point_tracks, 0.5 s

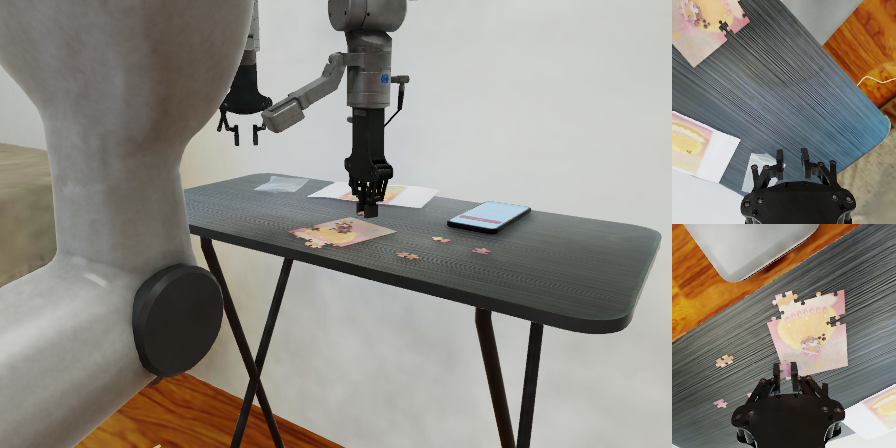R 43 -25 768, 1 96 29, -46 -25 85, 13. L -150 -146 927, 0 96 28, -99 5 -16, 23. Camera 238, 0 -96 -28
0: (367.9, 118.4, 0.733)
1: (373.3, 208.9, 0.754)
2: (361.0, 203.5, 0.782)
10: (242.5, 61.4, 0.893)
11: (233.0, 136.6, 0.923)
12: (258.9, 136.0, 0.930)

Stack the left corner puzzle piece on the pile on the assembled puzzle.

0: (344.0, 129.0, 0.764)
1: (345.6, 215.5, 0.785)
2: (342.3, 210.7, 0.810)
10: (242.5, 61.4, 0.893)
11: (233.1, 136.6, 0.924)
12: (258.8, 136.0, 0.930)
